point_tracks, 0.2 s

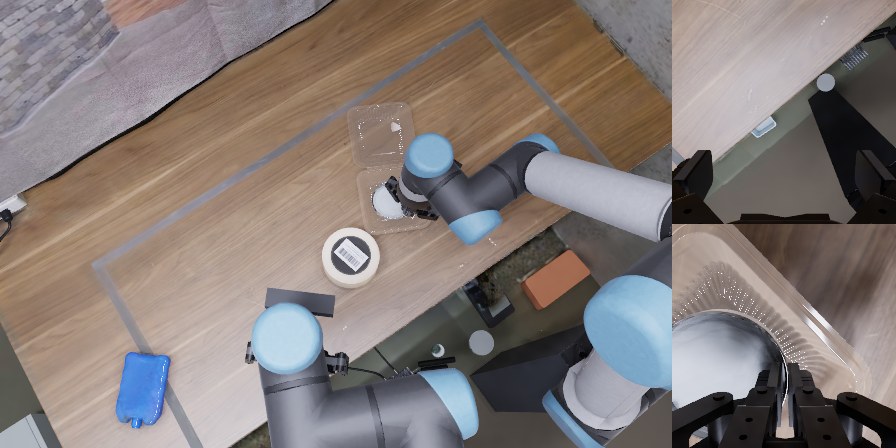R 153 -31 1270, 0 29 96, 80 57 -17, 4. L -56 211 922, -1 32 95, 99 11 -3, 85. Camera 1252, 0 -29 -96
0: (416.8, 189.3, 1.155)
1: (404.7, 205.8, 1.272)
2: (414.3, 212.3, 1.268)
10: (294.6, 354.2, 0.809)
11: (333.3, 367.7, 0.921)
12: (264.5, 359.3, 0.924)

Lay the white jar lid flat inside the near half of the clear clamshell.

0: (416.6, 190.3, 1.160)
1: (405.6, 207.4, 1.276)
2: (413.5, 212.8, 1.273)
10: (294.6, 354.3, 0.809)
11: (333.3, 367.7, 0.921)
12: (264.5, 359.4, 0.924)
